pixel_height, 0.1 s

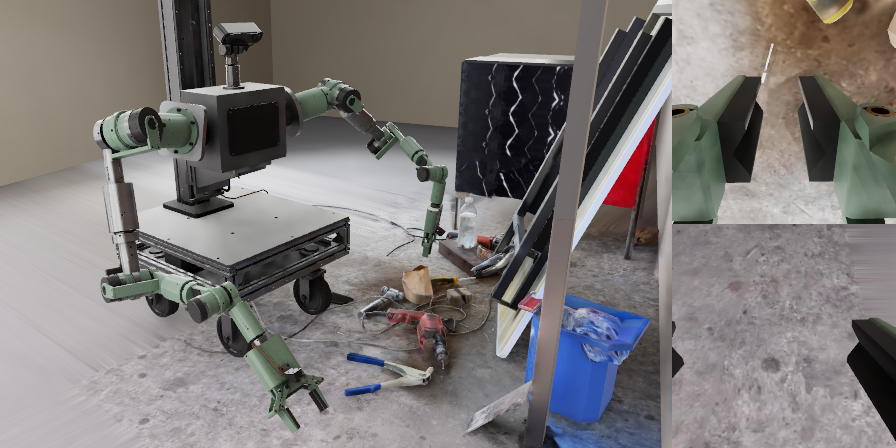R -52 828 1042, 57 67 -48, -64 1 -77, 75. L 358 900 2147, -10 99 8, -42 2 -91, 18. Base. Camera 1028, 0 34 94, 100 0 0

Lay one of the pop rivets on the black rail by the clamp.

R312421200500500500500 L426260087494519495502 B500500500
